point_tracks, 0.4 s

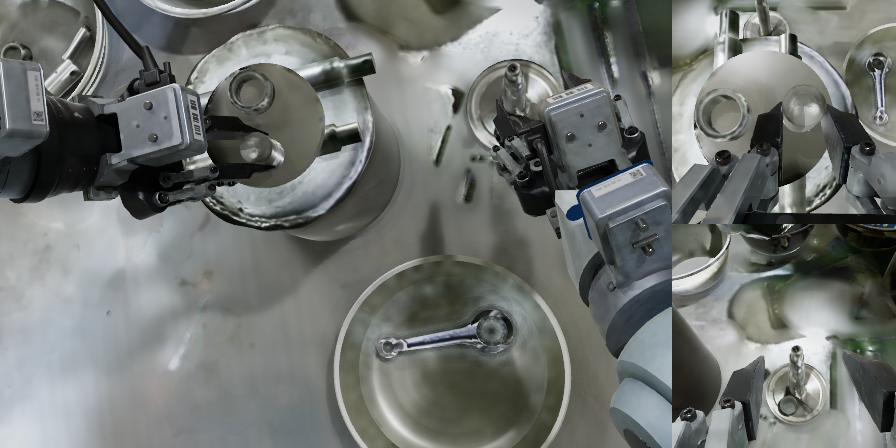R 155 -102 668, -14 -64 75, 91 -38 -16, 54. L -58 -55 649, 72 -4 70, 18 97 -13, 24. Camera 880, -21 -9 -97
0: (590.2, 188.1, 0.578)
1: (490.4, 112.9, 0.674)
2: (580.4, 74.8, 0.662)
10: (117.4, 149.2, 0.565)
11: (263.9, 179.7, 0.646)
12: (254.0, 124.3, 0.652)

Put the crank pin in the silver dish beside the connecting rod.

0: (590.2, 188.6, 0.578)
1: (489.7, 113.6, 0.674)
2: (581.3, 74.9, 0.662)
10: (107.1, 145.8, 0.551)
11: (255.6, 162.1, 0.633)
12: (251.0, 136.1, 0.636)
